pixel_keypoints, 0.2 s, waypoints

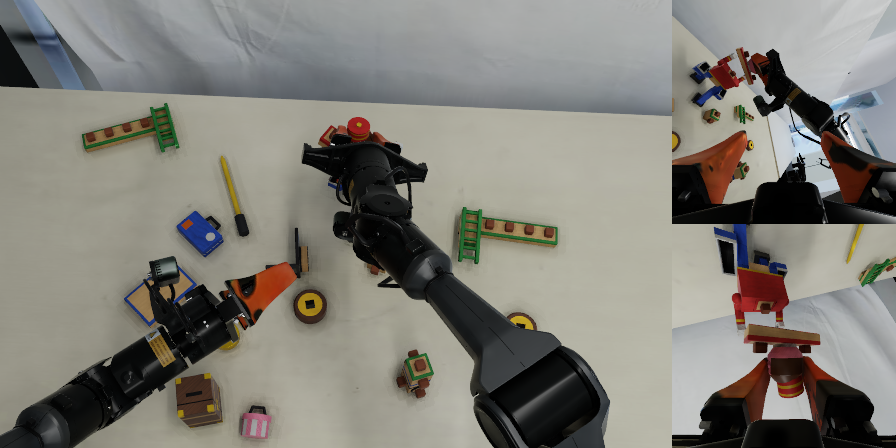R 31 -116 921, -8 -54 83, -97 -14 -19, 42. L -71 67 783, 81 -51 28, 21 -19 -96, 99. Camera 989, 0 -46 -89

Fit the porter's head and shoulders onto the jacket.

R524439525528377516514377528 L351669501446575497434592503
